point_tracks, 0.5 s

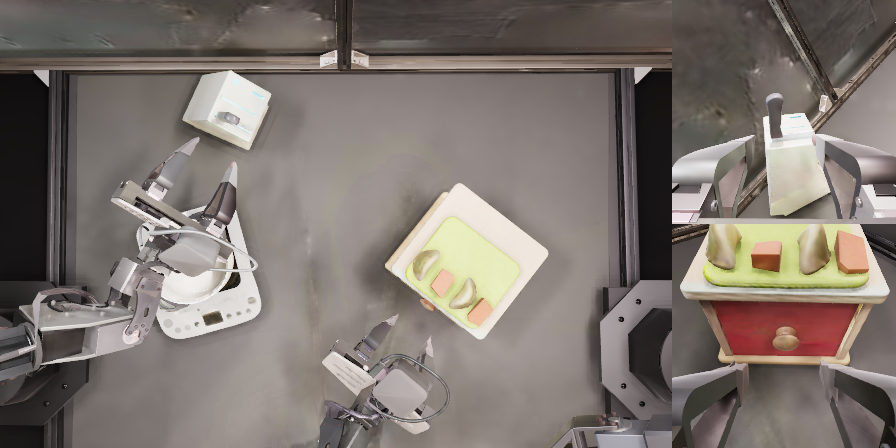R 100 145 726, 52 -65 56, 80 60 -5, 49. L -152 -82 659, 45 -86 22, 71 50 50, 48. Camera 814, -1 -4 -100
0: (366.7, 405.9, 0.659)
1: (389.7, 316.1, 0.727)
2: (430.7, 347.3, 0.724)
10: (160.2, 242.7, 0.632)
11: (234.1, 172.8, 0.676)
12: (188.3, 141.4, 0.642)

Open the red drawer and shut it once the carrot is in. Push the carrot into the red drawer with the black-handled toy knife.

0: (373.3, 394.3, 0.666)
1: (396.2, 307.0, 0.735)
2: (435.8, 337.8, 0.732)
10: (171.3, 226.6, 0.631)
11: (240.8, 154.1, 0.674)
12: (194.2, 124.2, 0.640)
